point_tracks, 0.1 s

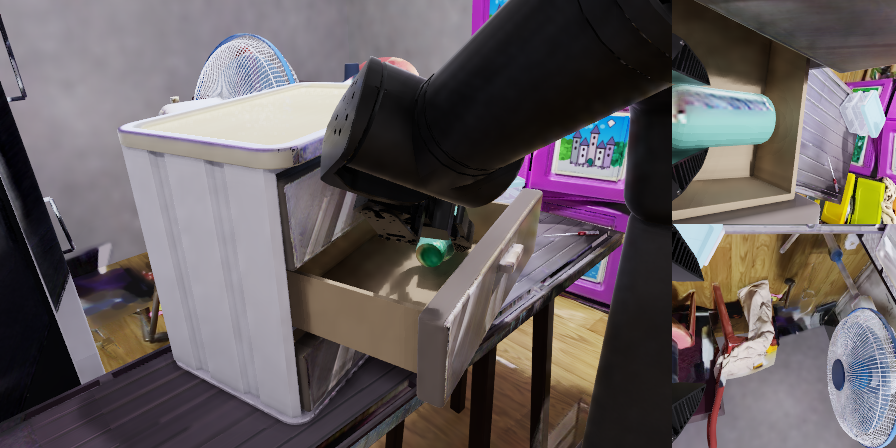R 368 -228 1011, -82 21 52, -23 -97 3, 80. L 139 21 634, 38 32 87, 89 12 -43, 52. Camera 457, -7 -91 -40
0: (563.1, 100.7, 0.949)
1: (509.5, 142.1, 1.010)
2: (498.3, 98.2, 1.013)
10: (418.1, 209.0, 0.529)
11: (463.9, 242.8, 0.618)
12: (412.4, 235.7, 0.649)

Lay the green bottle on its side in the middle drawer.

0: (563.0, 100.6, 0.948)
1: (509.4, 142.1, 1.010)
2: (498.2, 98.1, 1.013)
10: (417.9, 213.5, 0.532)
11: (458.8, 246.0, 0.623)
12: (416.8, 240.0, 0.649)
